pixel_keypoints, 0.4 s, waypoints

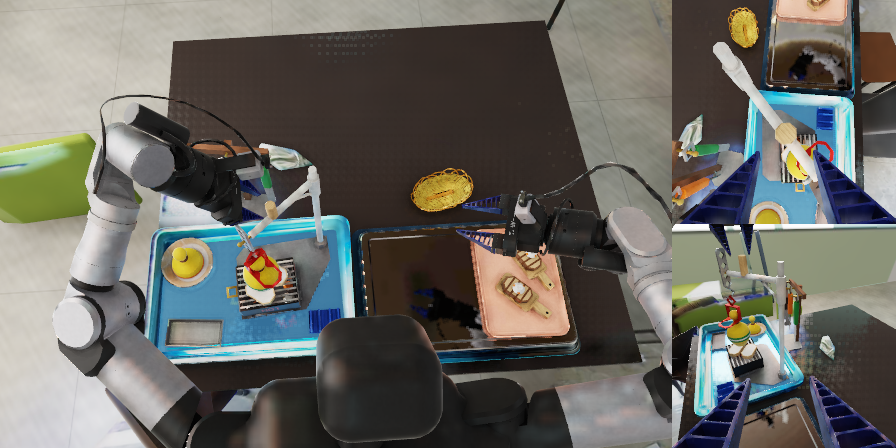R 257 -11 1019, -93 -15 34, 28 -89 36, 54. L -151 -37 984, 58 24 78, 15 91 -39, 50. Camera 1356, -1 -38 -92

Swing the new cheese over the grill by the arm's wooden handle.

R690506501623519500631466502 L357432457410488459407434463
